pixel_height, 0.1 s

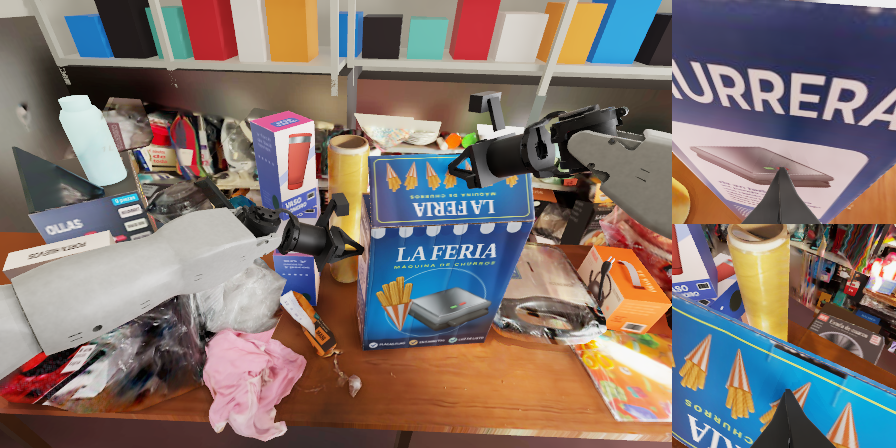R 209 261 537, -45 52 72, 85 0 53, 0. L 45 438 524, 87 43 22, 25 0 -97, 0. Base. Camera 711, 0 58 82, 100 0 0

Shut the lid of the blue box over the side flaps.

R448173435496498498500 L359251274500501500500 B500500500
